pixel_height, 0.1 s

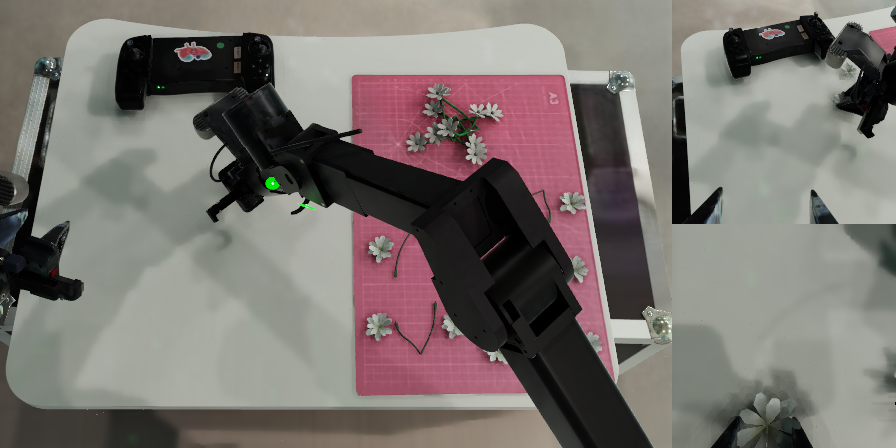R -102 833 455, -36 85 40, 74 0 67, 24. L -276 637 294, 25 54 81, 96 0 -29, 42. Camera 845, 1 91 42, 100 -1 0

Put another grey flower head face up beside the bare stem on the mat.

R248176012500500500496 L040224208500500500501
